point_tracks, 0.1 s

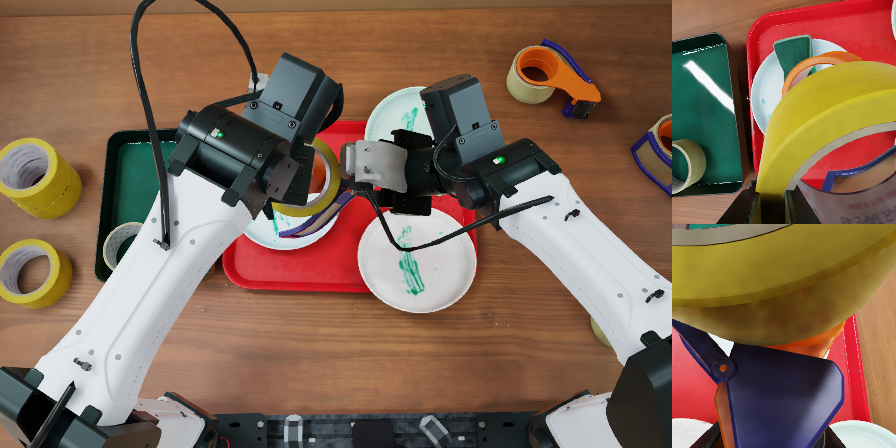R 39 -60 759, -67 2 74, 2 -100 5, 37. L -88 -66 686, -13 -9 99, 98 15 14, 11. Camera 890, -2 -33 -94
0: (436.6, 171.5, 0.670)
1: (364.6, 200.4, 0.758)
2: (365.5, 158.4, 0.760)
10: (263.8, 169.5, 0.568)
11: (276.6, 172.0, 0.688)
12: (250.9, 167.8, 0.684)

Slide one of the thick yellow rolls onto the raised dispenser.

0: (436.3, 172.0, 0.670)
1: (363.5, 187.9, 0.757)
2: (363.7, 173.0, 0.758)
10: (258.8, 165.1, 0.568)
11: (264.6, 165.9, 0.687)
12: (248.1, 163.4, 0.684)
